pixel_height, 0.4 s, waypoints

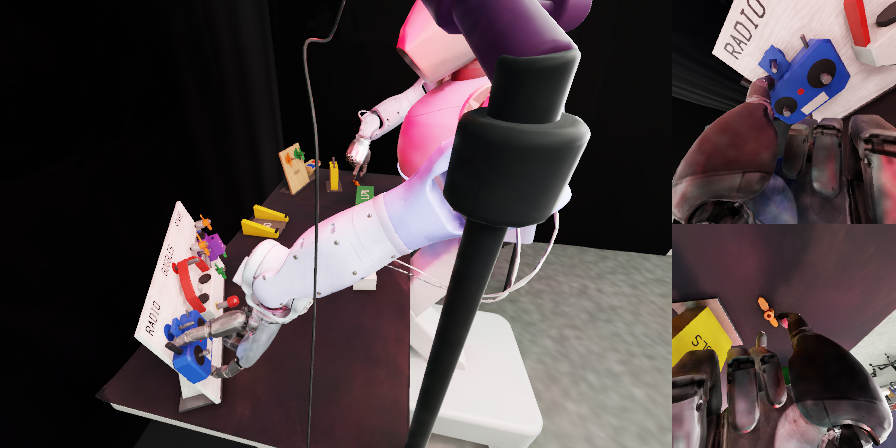R 97 553 1230, -13 98 12, 71 0 70, 34, tips -53 -67 200, -49 -109 200, -28 -75 101, -8 -76 93, 11 -84 84. L -237 458 302, -97 24 5, 24 97 8, 72, tips -57 55 198, -58 142 197, -28 79 96, -7 80 91, 13 87 82. Camera 597, 0 55 83, 100 0 0

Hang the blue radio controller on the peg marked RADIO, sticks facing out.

R357175044500500500502t500500500i500500500m500500500 L198348139500500501510t500500500
